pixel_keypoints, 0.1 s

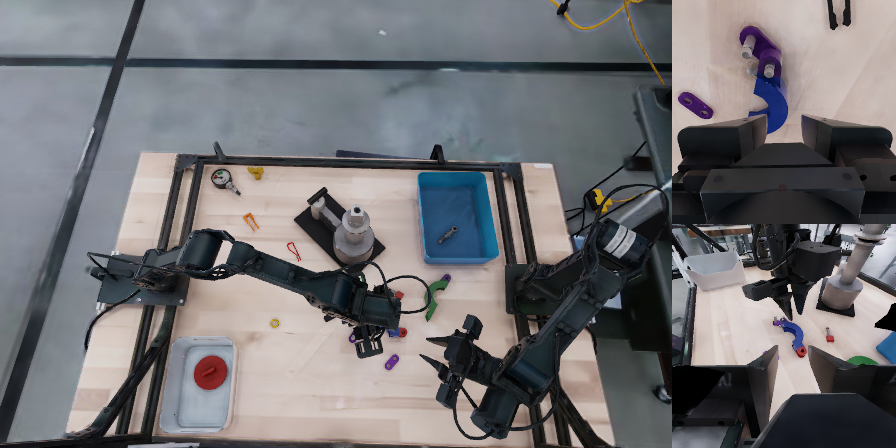R 196 267 876, -72 -11 68, 46 -82 36, 32. L 78 223 969, 34 35 87, -20 -88 43, 28. Camera 1031, 1 -42 -91

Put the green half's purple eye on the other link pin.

R646716500586706499597668502 L512627497526626496530652499
